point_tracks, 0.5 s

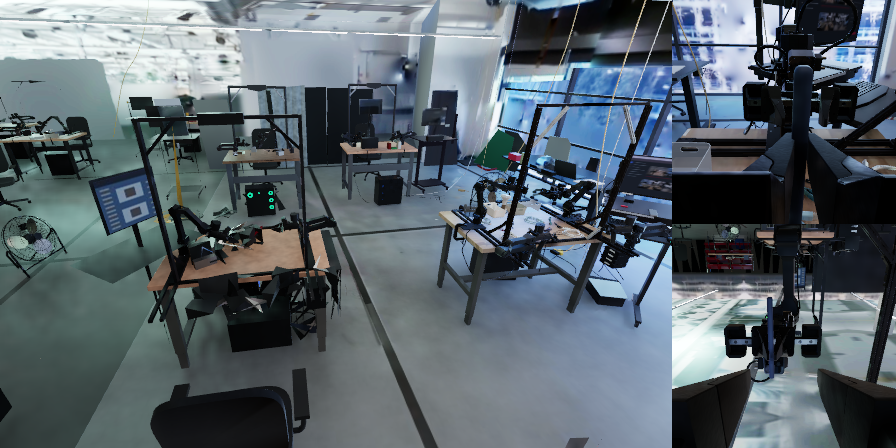R 1833 -264 2869, -99 0 -17, 15 43 -89, 49. L 1685 -315 2840, 99 2 17, 14 43 -89, 7. Camera 1279, 0 -90 -43
0: (553.4, 194.6, 2.889)
1: (538.9, 193.1, 2.900)
2: (544.5, 195.8, 2.838)
10: (514.8, 187.8, 2.820)
11: (527.9, 188.8, 2.828)
12: (525.9, 187.8, 2.852)

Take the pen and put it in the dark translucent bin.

0: (557.4, 194.8, 2.896)
1: (542.7, 193.8, 2.910)
2: (548.4, 196.5, 2.848)
10: (499.2, 184.1, 2.877)
11: (509.8, 189.9, 2.901)
12: (508.6, 189.0, 2.918)
